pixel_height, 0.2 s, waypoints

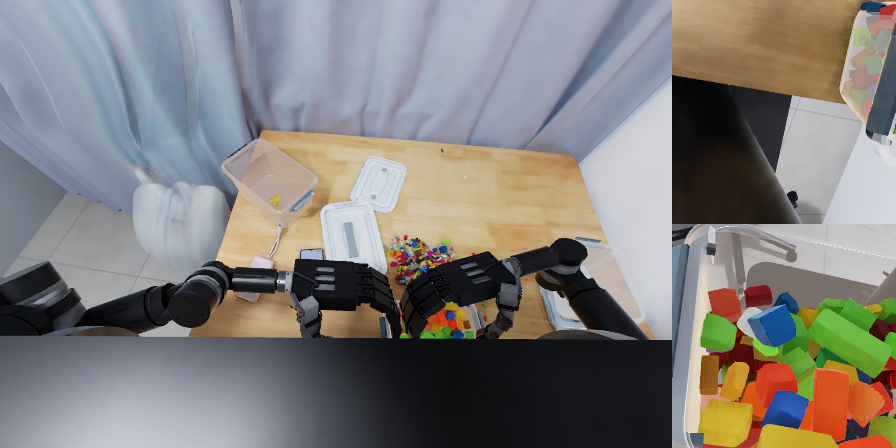R 295 723 126, -35 0 -94, -68 69 25, 106, tips -36 85 167, 35 199 218, 31 226 194, 30 242 161. L 20 675 109, 49 5 -87, -67 -61 -41, 107, tips -30 -94 161, 30 -207 205, 24 -232 180, 23 -249 148. Base. Camera 914, 0 86 50, 100 0 0

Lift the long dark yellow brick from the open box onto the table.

R461332190500501501501t500499501i500500500m501500500r500500500 L346336239500500500499t500500500i500500500m500500500r500500500 B500500500
